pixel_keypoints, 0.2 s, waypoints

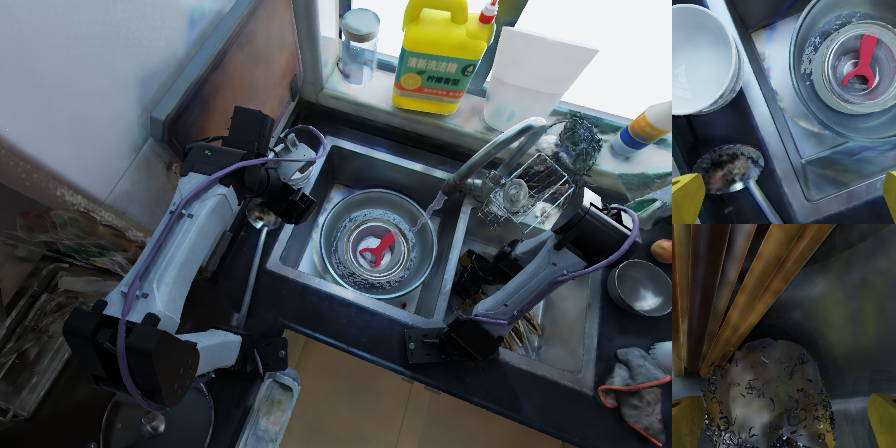R 354 150 955, -33 17 93, -53 78 -33, 83. L -97 -64 668, 29 6 95, 74 62 -26, 94. Camera 969, -1 -37 -93

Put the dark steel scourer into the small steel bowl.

R649572507627550507612596508 L423439500474481499433429501
